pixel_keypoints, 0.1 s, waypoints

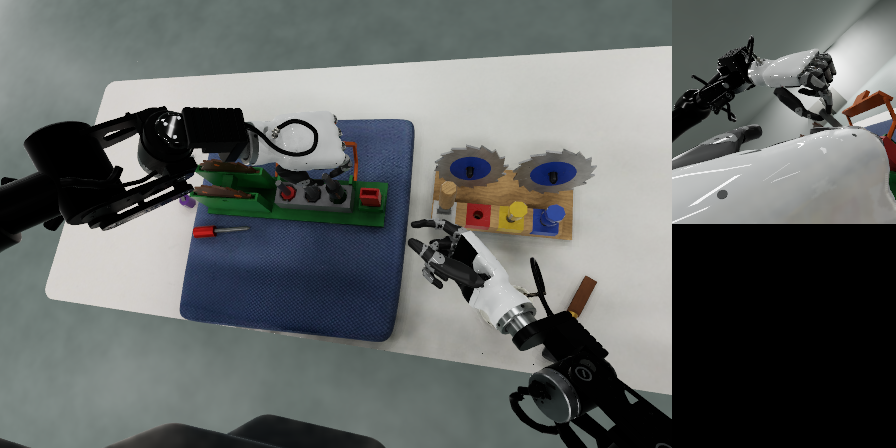R 108 14 548, -83 -56 -7, 28 -52 81, 39, tips -36 117 223, -30 171 204, -40 120 159, -60 125 150, -80 130 142. L -13 -71 622, 29 47 83, 91 -41 -9, 11, tips 36 130 220, 33 159 207, 41 123 159, 61 128 151, 82 135 145. Camera 745, -20 -25 -95

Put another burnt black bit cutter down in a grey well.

R645585500573536496578497505t500501500i500499500 L466365512499434512487442510
